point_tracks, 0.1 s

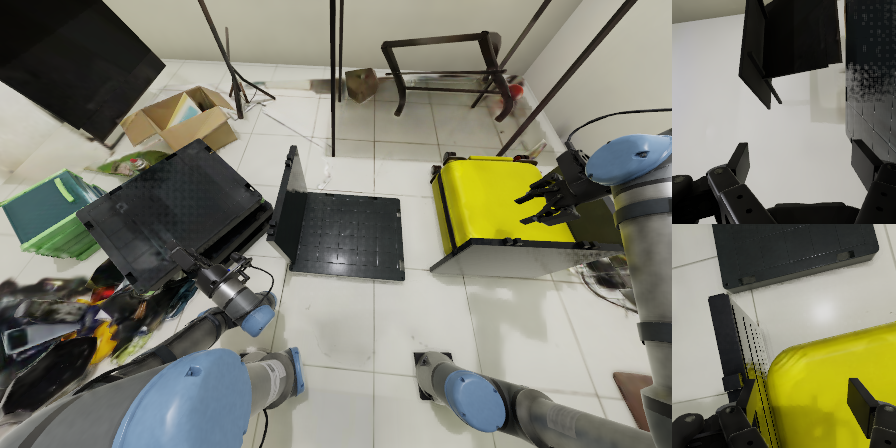R 540 -36 549, -32 41 85, 28 -82 50, 70. L -431 64 518, -78 -62 11, -16 36 92, 78. Camera 865, 0 -42 -91
0: (579.8, 188.2, 0.446)
1: (524.4, 224.2, 0.527)
2: (517.9, 200.0, 0.571)
10: (210.3, 275.6, 0.505)
11: (189.6, 251.3, 0.563)
12: (167.8, 242.4, 0.473)

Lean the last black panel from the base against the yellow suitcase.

0: (552.1, 181.2, 0.449)
1: (499.4, 216.2, 0.535)
2: (499.2, 193.2, 0.576)
10: (210.4, 275.5, 0.505)
11: (189.6, 251.3, 0.563)
12: (167.8, 242.4, 0.472)
